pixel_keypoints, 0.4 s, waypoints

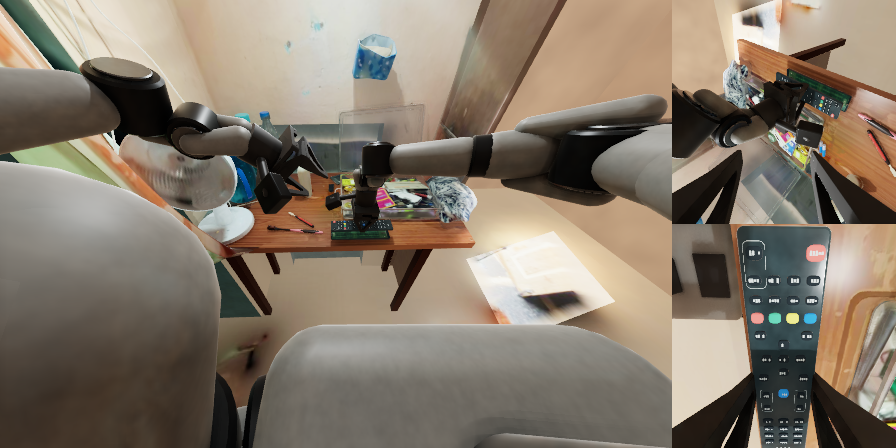R 80 1 581, -1 72 69, -2 -69 72, 41. L -44 -81 369, 67 32 67, -71 52 46, 54. Base. Camera 461, 0 -72 -70

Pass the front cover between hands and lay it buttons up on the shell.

R529457521526512527524496512 L419384500465456504491418496 B500500500
